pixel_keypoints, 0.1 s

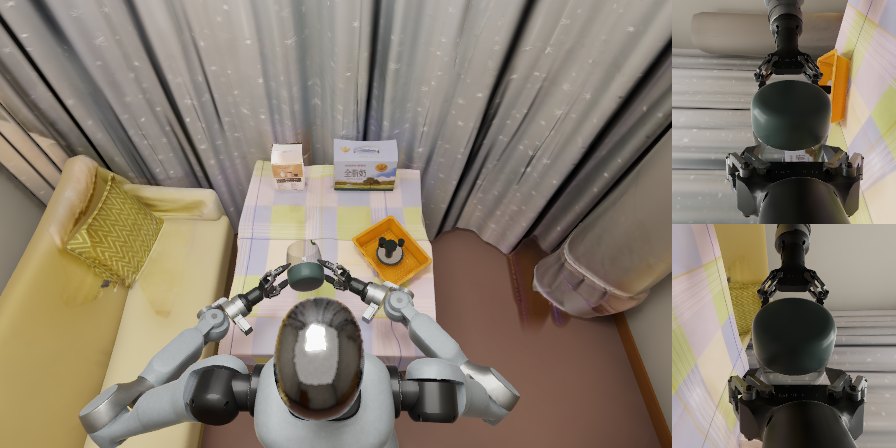R -57 146 1354, -87 -39 30, -3 -57 -82, 89. L -148 158 1348, 78 -51 36, 0 58 82, 90. Camera 1425, -1 -54 -84

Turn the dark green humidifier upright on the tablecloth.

R510597507479579495478569492 L425608507456581496454571493
